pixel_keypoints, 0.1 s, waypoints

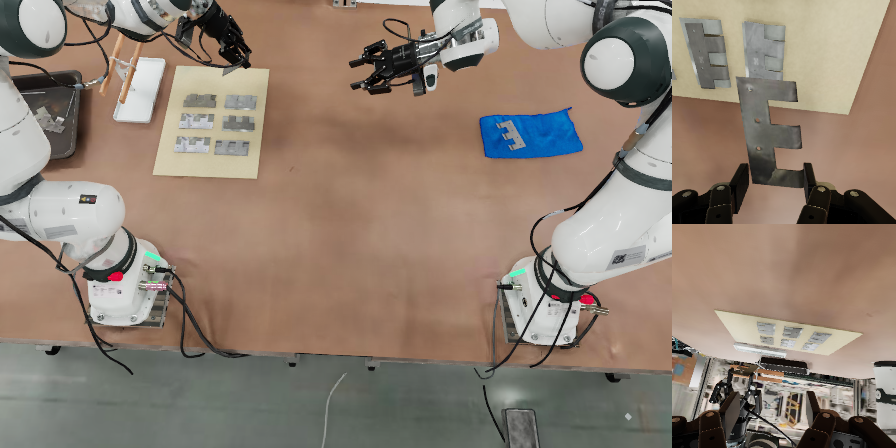R 45 -394 1101, -92 14 36, 5 97 -24, 62. L -251 -468 1168, 47 38 79, -4 -89 46, 52. Camera 1067, 2 -37 -93

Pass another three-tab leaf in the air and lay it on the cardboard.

R584262483538263491544311503 L398210542416250543415269555
